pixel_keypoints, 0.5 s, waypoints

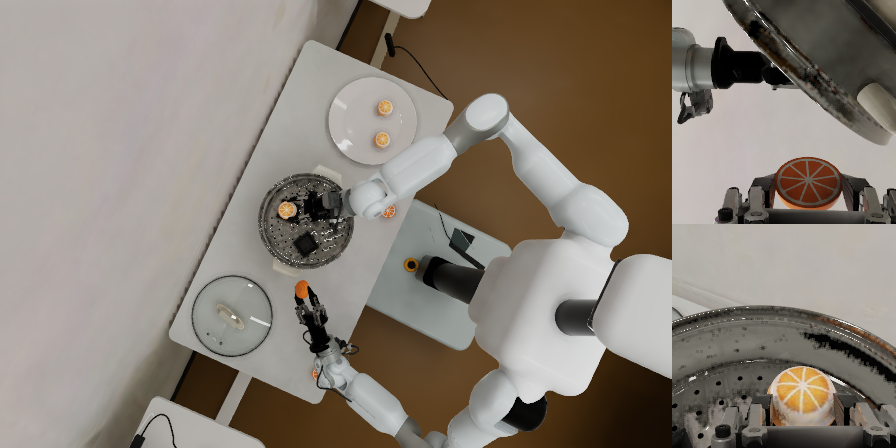R -148 -43 1260, -77 8 64, -8 -100 3, 47. L -97 193 1194, -30 -93 -20, -74 9 67, 53. Camera 1466, 1 -4 -100

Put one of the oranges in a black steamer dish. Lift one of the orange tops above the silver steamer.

R481474512453493512453466512 L480651500460597497475598504
